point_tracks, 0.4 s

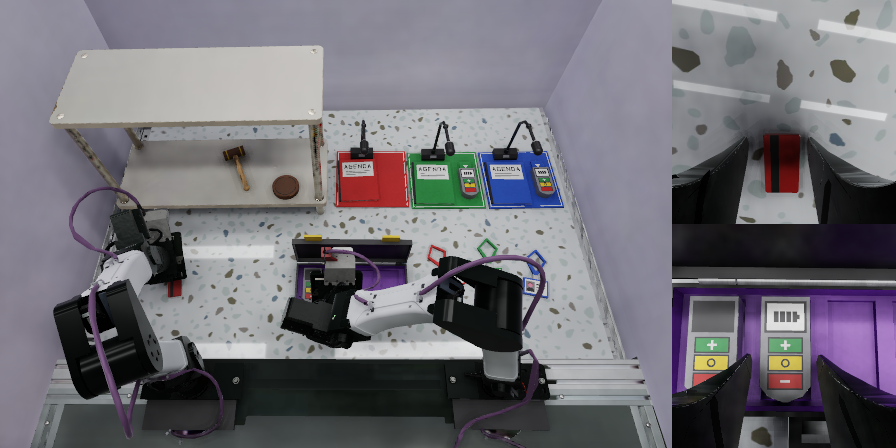R 5 143 989, 2 -45 89, 100 0 -3, 51. L -377 113 1035, -7 3 100, 98 -16 8, 50. Camera 964, -2 -49 -87
0: (337.0, 325.1, 0.882)
1: (322.0, 289.4, 0.990)
2: (354.6, 289.4, 0.988)
10: (154.5, 277.7, 0.916)
11: (187.1, 270.5, 1.038)
12: (156.2, 275.7, 1.033)

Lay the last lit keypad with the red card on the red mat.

0: (336.3, 325.6, 0.886)
1: (321.6, 290.1, 0.994)
2: (354.4, 290.2, 0.992)
10: (155.1, 278.5, 0.918)
11: (187.9, 271.8, 1.040)
12: (157.0, 276.7, 1.035)
